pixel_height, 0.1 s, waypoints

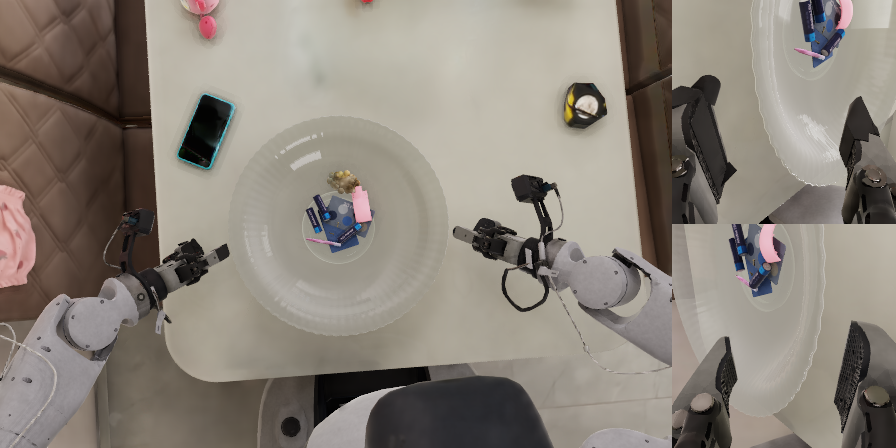R 222 1186 68, -73 60 34, 64 76 3, 58. L -208 1187 33, 66 60 44, 64 -76 7, 61. Camera 1322, 0 100 7, 100 0 0

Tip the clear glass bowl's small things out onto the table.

R451228097500500500498 L228242095500500501494
